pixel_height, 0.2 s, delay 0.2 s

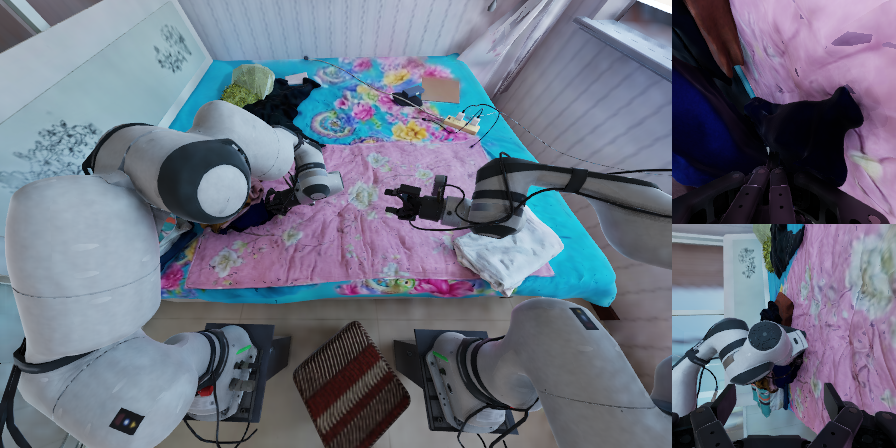R 158 525 376, -89 24 38, 22 97 -10, 89. L -314 651 439, -93 35 -9, 36 83 -43, 0. Camera 715, -1 88 48, 100 2 0

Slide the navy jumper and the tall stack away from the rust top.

R385201190 L262210064501506500499
